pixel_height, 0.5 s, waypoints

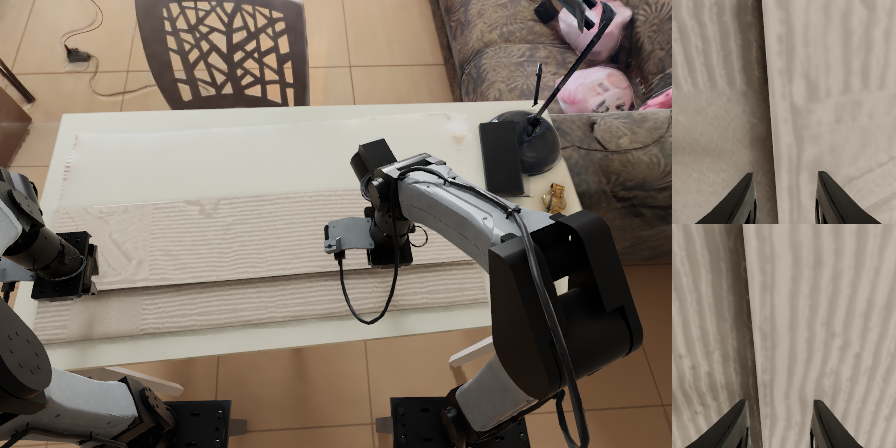R 113 689 271, 1 100 -1, -9 1 100, 31. L -375 691 213, 1 100 0, -11 0 99, 31. Camera 728, 4 90 43, 100 -5 0

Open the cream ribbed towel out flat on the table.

R379262012499500500499 L096286013500500500499
